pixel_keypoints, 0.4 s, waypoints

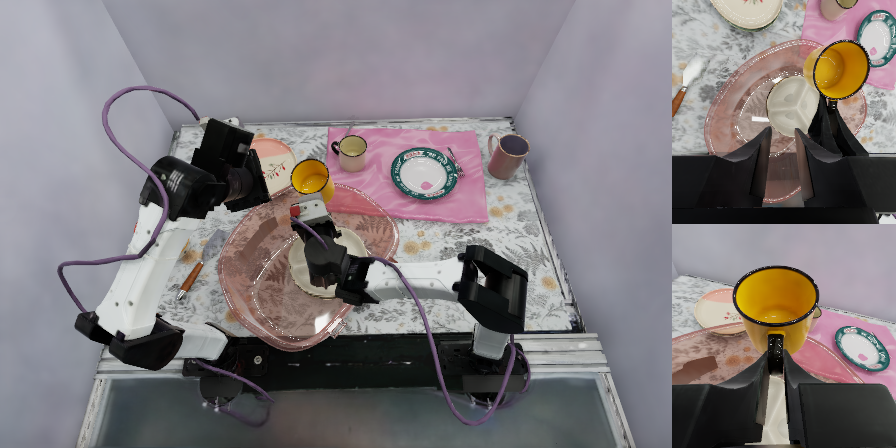R -43 -41 853, -15 -86 49, 97 -23 -10, 11. L -152 -56 758, 11 -17 98, 95 -27 -16, 26. Camera 952, -3 -51 -86

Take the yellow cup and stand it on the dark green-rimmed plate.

R512516521502448522511447524 L400477509431466511412474508
